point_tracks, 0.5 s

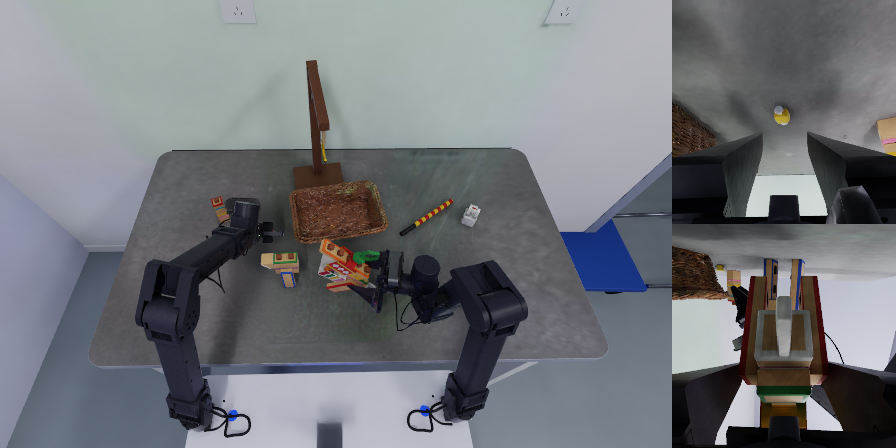R 46 135 926, -98 -16 14, -21 84 -50, 63. L -232 18 1066, 3 -9 100, -100 -5 3, 34. Camera 955, 1 -56 -83
0: (399.2, 283.3, 0.909)
1: (356.4, 261.0, 0.947)
2: (350.7, 289.9, 0.905)
10: (248.7, 234.9, 0.947)
11: (250.9, 229.5, 1.067)
12: (268.5, 230.5, 1.065)

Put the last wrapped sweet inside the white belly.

0: (399.2, 283.3, 0.909)
1: (355.0, 268.0, 0.937)
2: (352.1, 282.4, 0.916)
10: (250.2, 234.2, 0.959)
11: (252.6, 228.5, 1.079)
12: (269.7, 229.5, 1.077)
